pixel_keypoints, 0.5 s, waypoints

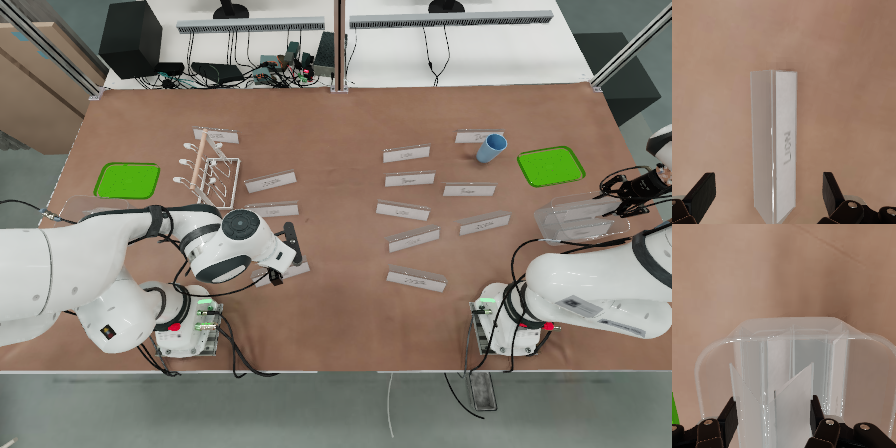R 926 -61 907, -16 40 90, 15 91 -38, 61. L -191 130 836, 0 37 93, 30 89 -35, 89. Camera 936, -1 -35 -94

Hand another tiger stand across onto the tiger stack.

R799451521755468511761484528 L429546508442582509435536506
